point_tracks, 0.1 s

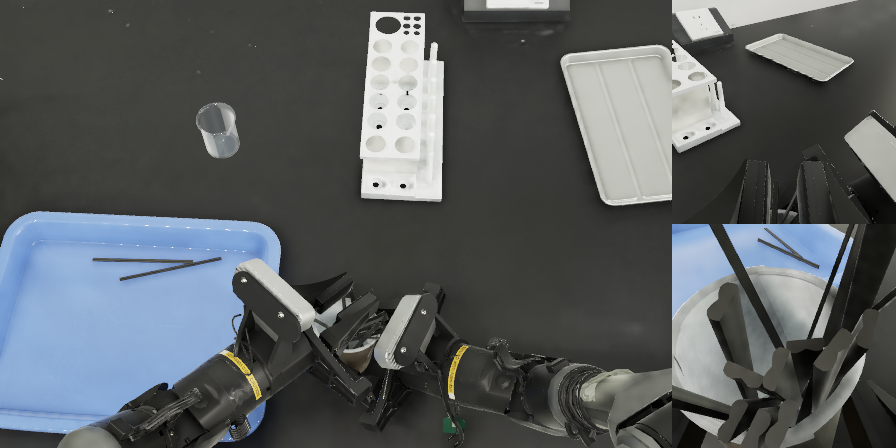R 17 127 865, -80 -14 58, 45 -78 43, 54. L 16 70 776, 70 -46 55, 70 59 -40, 12. Camera 862, -4 -48 -87
0: (451.9, 371.1, 0.796)
1: (336.3, 373.5, 0.849)
2: (367.0, 314.3, 0.881)
10: (257.6, 366.6, 0.710)
11: (364.4, 307.8, 0.769)
12: (340.3, 286.5, 0.782)

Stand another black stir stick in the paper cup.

0: (451.9, 371.2, 0.796)
1: (336.5, 373.2, 0.849)
2: (366.9, 314.8, 0.881)
10: (231.1, 364.0, 0.696)
11: (334.6, 301.1, 0.763)
12: (309.3, 285.4, 0.778)
